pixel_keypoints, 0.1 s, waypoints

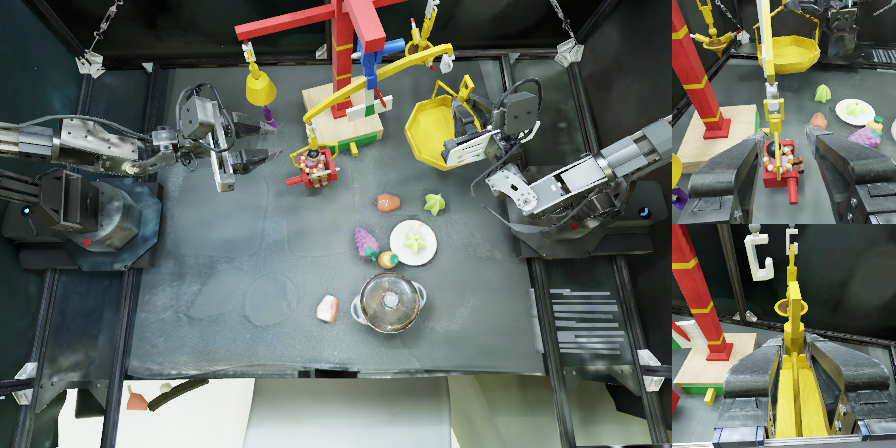R 216 -212 673, -32 -85 42, 94 -32 9, 15. L -109 -143 682, 93 -18 31, 27 92 -28, 32. Camera 828, 0 -29 -96

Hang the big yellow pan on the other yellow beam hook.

R656383489616305489626299487 L366390501440395502434361499
